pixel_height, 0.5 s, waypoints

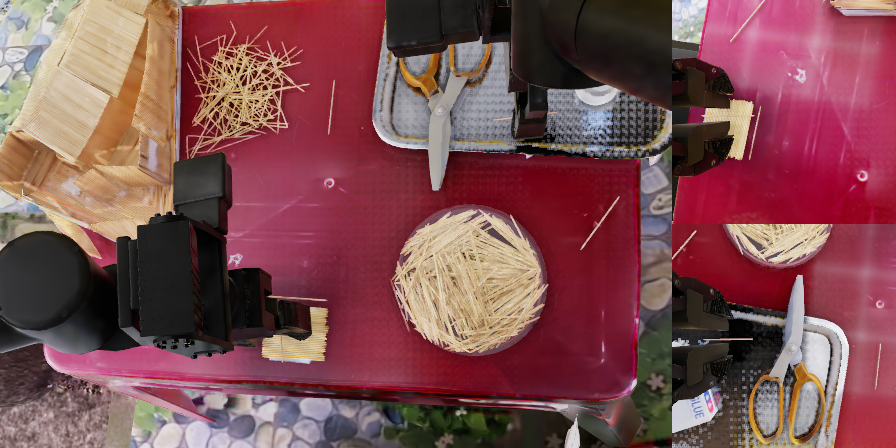R -34 837 365, -16 99 0, -2 0 100, 15. L -298 859 153, 0 100 1, 100 0 9, 15. Camera 875, -25 93 28, 96 26 0

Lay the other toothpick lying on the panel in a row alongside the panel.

R522106037500500500499 L276331015500500500485
